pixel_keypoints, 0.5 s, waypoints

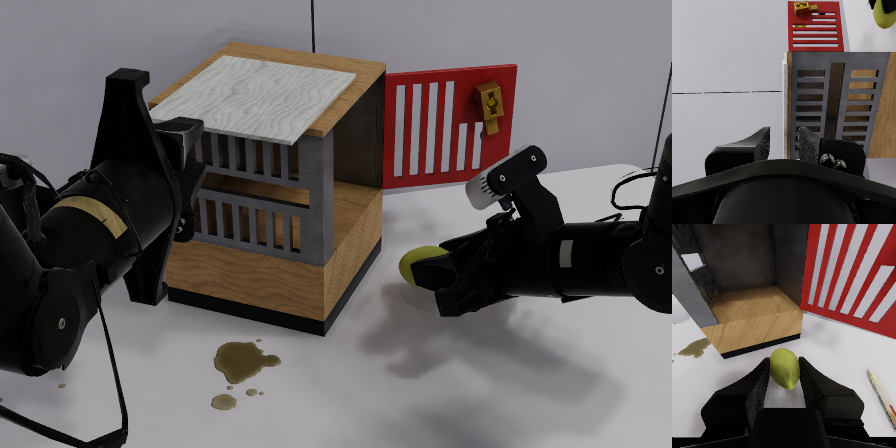R 89 34 875, -69 4 72, 66 -37 65, 35. L -107 -53 713, 32 -46 83, -1 87 49, 26. Camera 509, 0 -86 -50

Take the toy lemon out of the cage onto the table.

R715578507583593509616558504 L265505500353436502348340499
